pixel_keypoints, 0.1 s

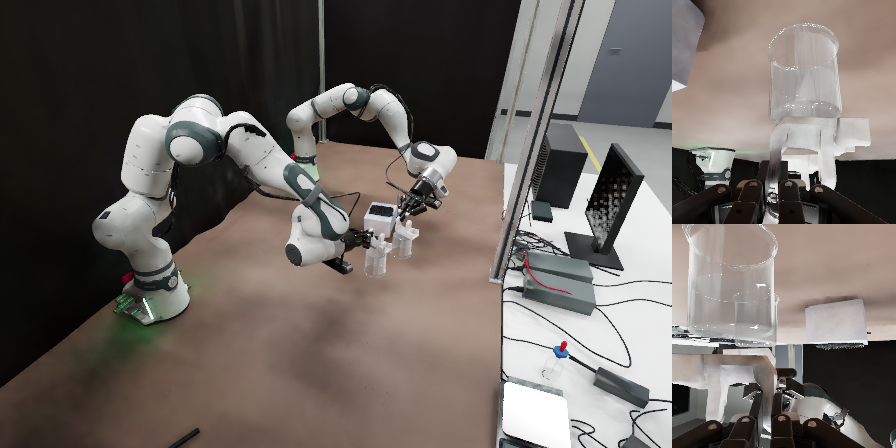R 113 35 1309, 68 -16 72, -72 -37 59, 10. L 247 -25 1423, -61 74 -27, 71 36 -60, 11. Camera 854, 0 -86 -52

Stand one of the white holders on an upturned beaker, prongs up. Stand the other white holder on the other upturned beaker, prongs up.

R510526502535519504530516499 L581455501566491504561488499
